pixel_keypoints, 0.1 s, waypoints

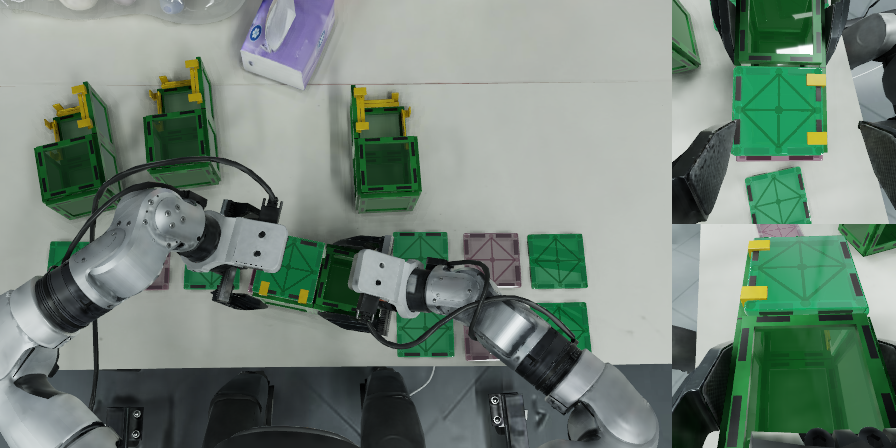R -3 69 796, -85 -6 52, 20 -95 22, 81. L -77 52 747, 56 34 76, -20 94 -27, 79. Camera 860, 0 -24 -97

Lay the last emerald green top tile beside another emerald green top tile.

R585607508490643510504543509 L370517495433630497453500496
